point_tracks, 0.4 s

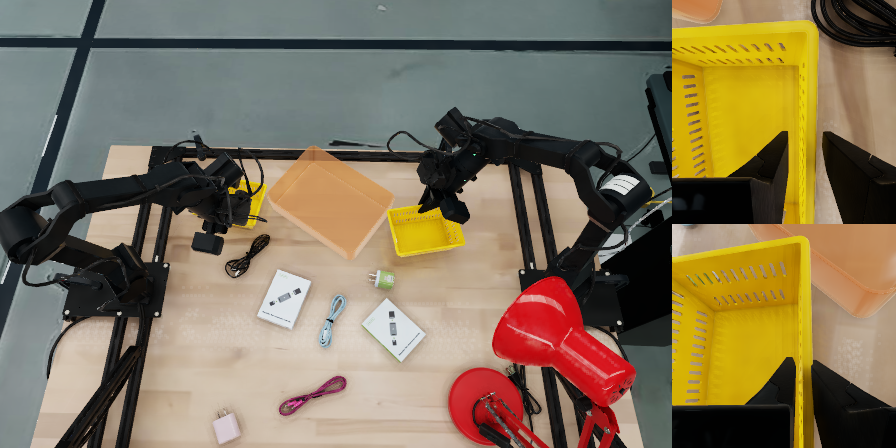R 196 -41 1064, -54 58 61, -16 -78 60, 5. L -246 -10 1082, 17 25 95, -21 95 -22, 19. Camera 1031, 1 -43 -90
0: (460.1, 171.4, 0.990)
1: (424.6, 210.3, 1.056)
2: (421.5, 201.8, 1.071)
10: (206.2, 204.3, 0.967)
11: (226.6, 227.7, 1.077)
12: (230.9, 211.7, 1.086)

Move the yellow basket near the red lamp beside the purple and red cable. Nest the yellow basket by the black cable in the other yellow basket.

0: (460.6, 170.2, 0.986)
1: (424.5, 208.5, 1.053)
2: (422.1, 201.8, 1.065)
10: (205.4, 203.6, 0.962)
11: (227.0, 223.3, 1.075)
12: (229.2, 215.0, 1.079)
